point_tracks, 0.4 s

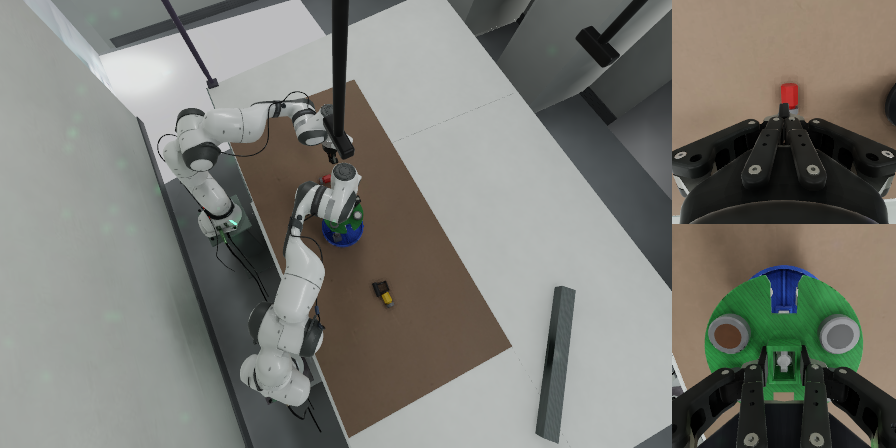R 28 -48 1253, 0 32 95, 93 -34 11, 33. L -22 -297 1437, -1 31 95, 31 90 -30, 0. Camera 1453, 0 -31 -95
0: (343.7, 200.5, 1.140)
1: (336.9, 214.3, 1.250)
2: (349.2, 209.9, 1.256)
10: (331.0, 145.6, 1.323)
11: (331.9, 161.8, 1.434)
12: (330.6, 158.1, 1.440)

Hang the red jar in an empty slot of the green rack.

0: (343.4, 202.1, 1.153)
1: (340.5, 214.1, 1.266)
2: (345.0, 212.5, 1.268)
